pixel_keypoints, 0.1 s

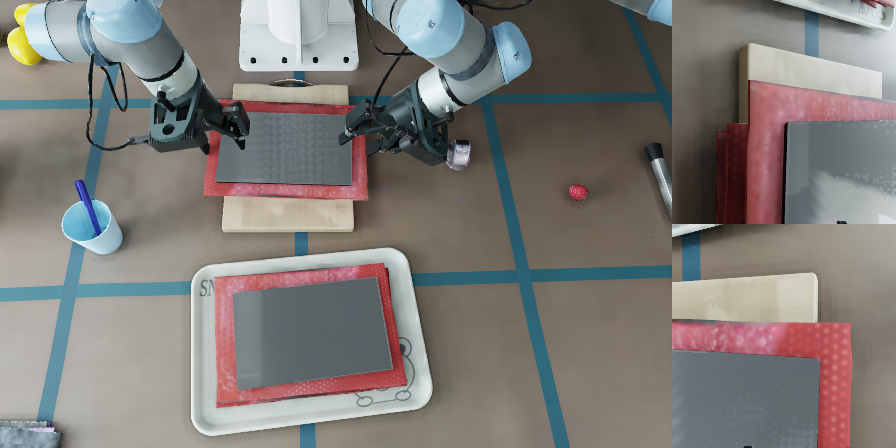R -202 -141 858, 21 40 89, -98 9 19, 66. L 35 -143 861, -67 31 67, -74 -27 -62, 61. Camera 799, 5 -41 -91

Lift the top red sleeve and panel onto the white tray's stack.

R358341484411396486370406485 L572353485505386486535409484
